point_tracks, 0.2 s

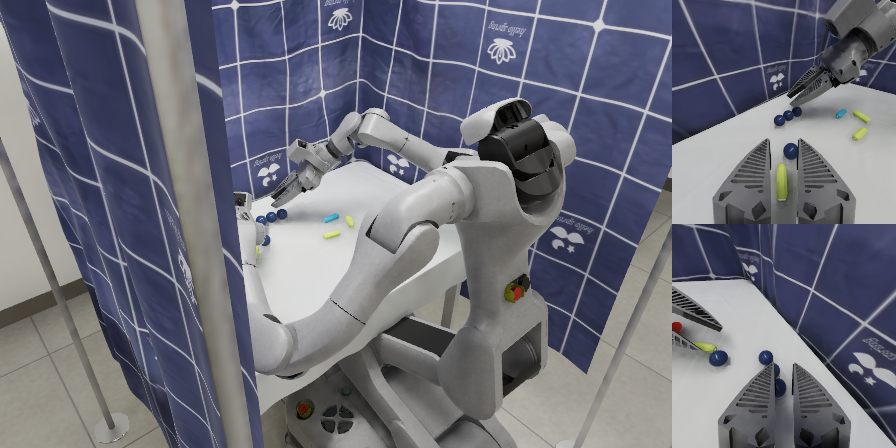R -180 -73 1559, -71 55 43, -10 -69 71, 30. L -221 16 1431, 6 -1 100, 100 4 -6, 48. Camera 889, 0 -83 -56
0: (303.5, 176.0, 1.506)
1: (276.4, 205.2, 1.541)
2: (276.0, 194.2, 1.576)
10: (245.9, 230.7, 1.312)
11: (268.3, 230.2, 1.429)
12: (244.0, 229.1, 1.433)

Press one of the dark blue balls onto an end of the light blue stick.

0: (297.3, 167.5, 1.509)
1: (273.2, 199.3, 1.544)
2: (271.5, 188.1, 1.579)
10: (241.7, 220.6, 1.331)
11: (265.5, 223.0, 1.447)
12: (242.0, 220.8, 1.454)
